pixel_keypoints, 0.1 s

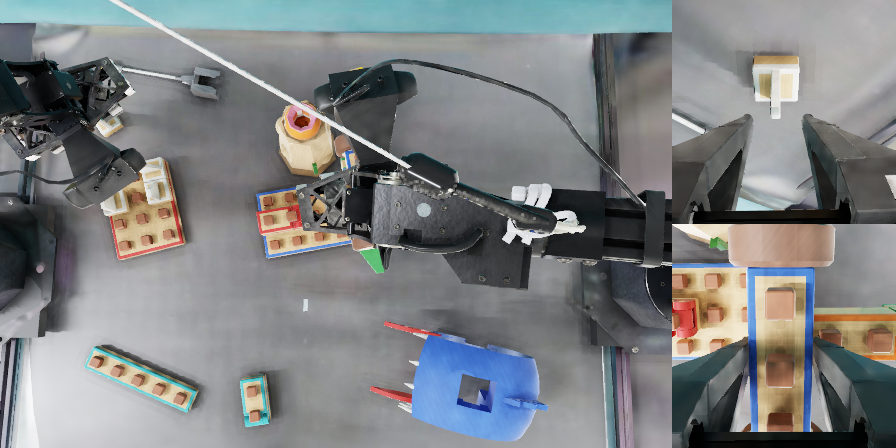R 34 -39 574, -5 -15 99, 98 -17 2, 31. L -334 -146 667, -15 -9 98, -81 58 -7, 27. Camera 721, 0 -12 -99

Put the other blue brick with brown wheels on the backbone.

R542468511521454509537450508 L220320500243354500270327500
